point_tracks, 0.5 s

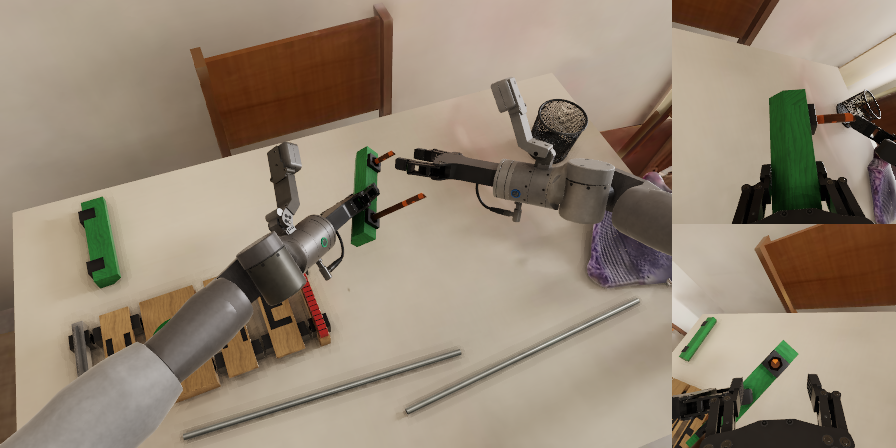R 121 -103 823, -84 -23 49, 54 -32 78, 61. L 42 -47 849, 48 -42 77, 71 -34 -62, 40. Camera 811, 0 -53 -85
0: (487.0, 173.0, 0.765)
1: (401.2, 164.8, 0.792)
2: (422.9, 153.6, 0.855)
10: (325.0, 226.0, 0.757)
11: (375.5, 188.3, 0.830)
12: (348.4, 201.9, 0.868)

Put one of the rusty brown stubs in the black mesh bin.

0: (477.5, 171.7, 0.771)
1: (397.7, 160.8, 0.811)
2: (410.8, 154.4, 0.848)
10: (324.9, 225.7, 0.756)
11: (366.1, 192.6, 0.842)
12: (357.1, 197.2, 0.855)
